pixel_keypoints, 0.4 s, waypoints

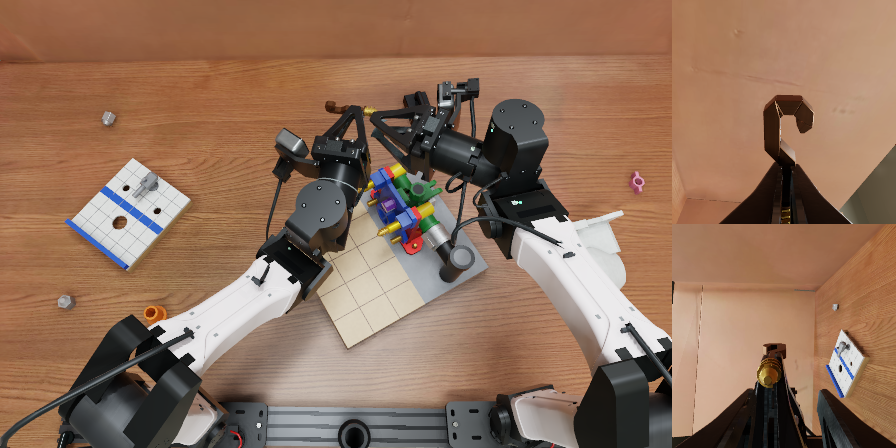R 62 -136 673, -87 -39 30, 18 32 93, 39. L 26 -153 674, 22 -94 27, -17 -31 -94, 7. Camera 888, 0 -36 -93

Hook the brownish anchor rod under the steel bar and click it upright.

R619385492537318487541352495 L499455500517332505520343495
